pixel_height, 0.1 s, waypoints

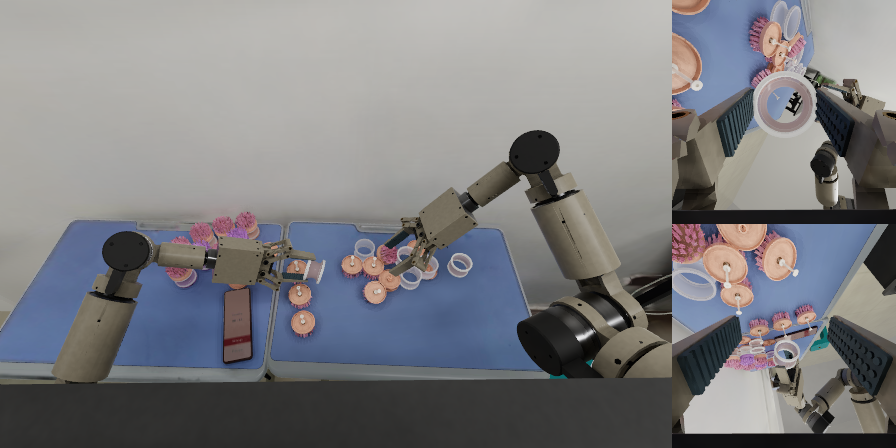R 115 575 342, -65 74 -18, 1 -22 -97, 68. L -63 597 333, 90 42 14, 32 -84 45, 48. Base. Head 0 53. Camera 721, 0 80 60, 100 0 0

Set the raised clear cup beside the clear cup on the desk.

R382259153492510510501 L316268127493495483485 B500500501 E500499
